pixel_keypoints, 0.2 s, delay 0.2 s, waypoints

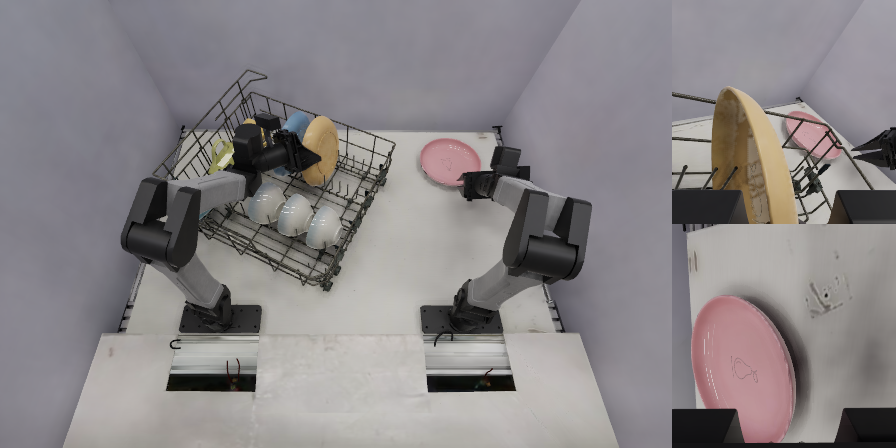R 366 -118 960, 11 -17 98, 6 98 17, 19. L -55 -176 875, 81 -40 43, 57 35 -74, 13. Camera 855, 0 -49 -87

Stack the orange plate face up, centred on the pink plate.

R634444500623429499623452501 L431418478474394469471392461
